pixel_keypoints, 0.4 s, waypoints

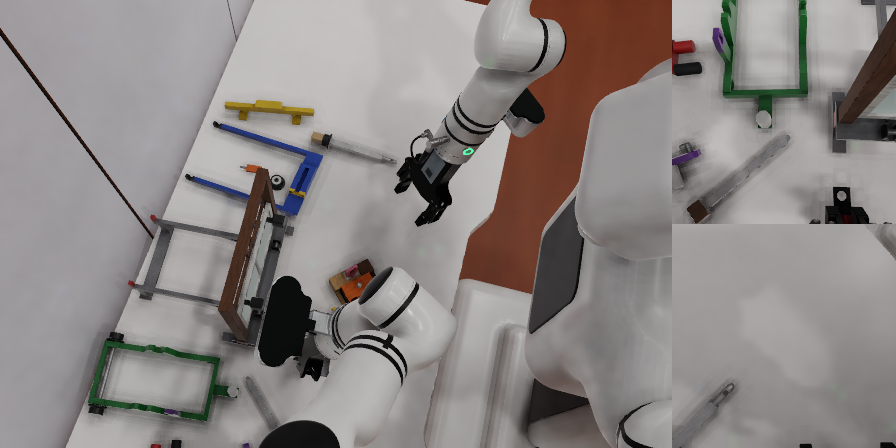R 115 -33 968, -27 49 83, 48 82 -33, 53. L -46 176 906, -33 29 90, 18 -91 36, 13. Camera 949, 0 -37 -93

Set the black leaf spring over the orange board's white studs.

R610398500565440499589495501 L527634491506628496497644503
